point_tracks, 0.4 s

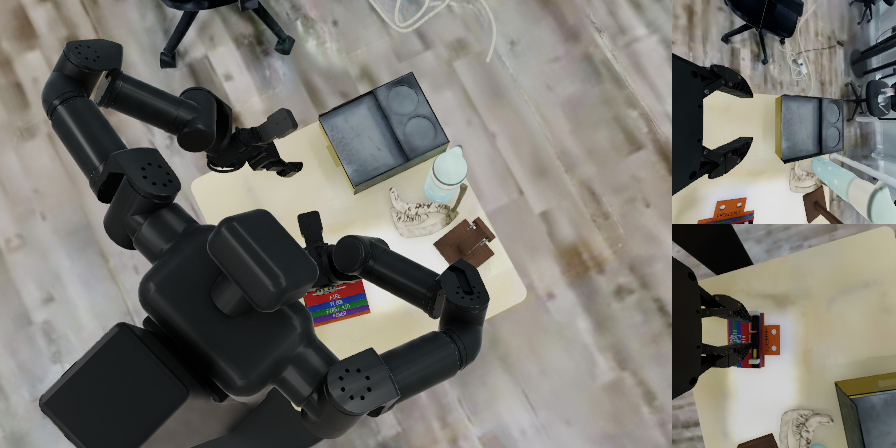R -29 134 1910, 1 20 98, 97 -24 4, 38. L -106 -170 1920, 46 -6 88, 44 88 -18, 75. Camera 1981, 0 -20 -98
0: (322.0, 275.1, 1.792)
1: (311.0, 285.6, 1.908)
2: (335.6, 279.6, 1.911)
10: (261.6, 148.8, 1.814)
11: (299.0, 168.0, 1.911)
12: (281.1, 132.2, 1.928)

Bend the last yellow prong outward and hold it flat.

0: (316.8, 276.2, 1.791)
1: (305.9, 286.5, 1.907)
2: (330.8, 280.5, 1.910)
10: (261.7, 149.0, 1.814)
11: (299.1, 168.2, 1.912)
12: (281.1, 132.2, 1.928)
